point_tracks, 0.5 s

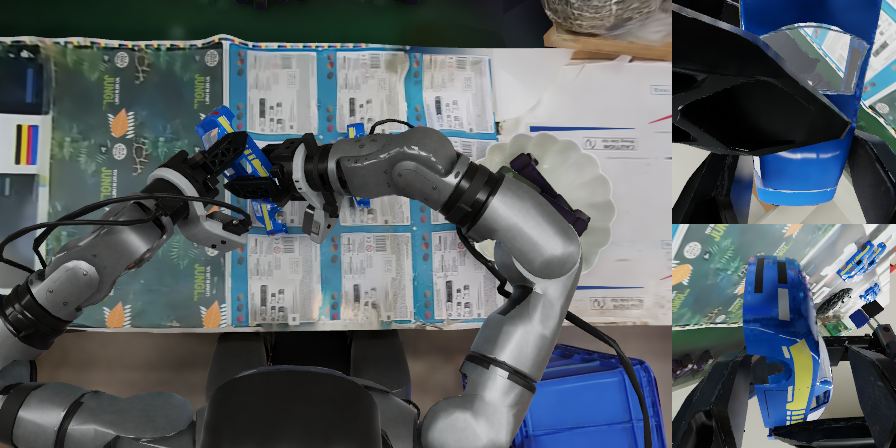R -106 -62 677, -83 -2 55, -45 61 -65, 54. L -126 -91 670, 46 -61 64, -67 24 71, 48. Camera 872, 5 -12 -99
0: (330.2, 168.6, 0.610)
1: (262.8, 154.9, 0.701)
2: (228.0, 189.4, 0.652)
10: (159.8, 206.6, 0.593)
11: (212.8, 155.1, 0.694)
12: (243.7, 135.8, 0.646)

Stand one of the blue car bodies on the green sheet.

0: (345.4, 168.2, 0.600)
1: (275.2, 154.2, 0.691)
2: (240.5, 189.2, 0.643)
10: (152.6, 206.3, 0.597)
11: (215.7, 149.1, 0.683)
12: (226.6, 142.2, 0.665)
